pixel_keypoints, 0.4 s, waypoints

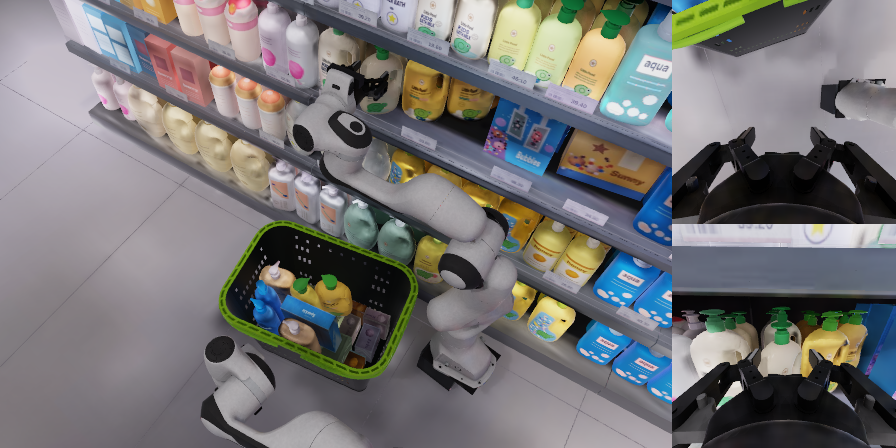R 94 -406 1501, 52 -63 57, 85 43 -30, 74. L -253 473 1541, 3 59 81, 74 54 -41, 85. Camera 1991, 0 -55 -83

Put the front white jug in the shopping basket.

R511303494519258491548276494
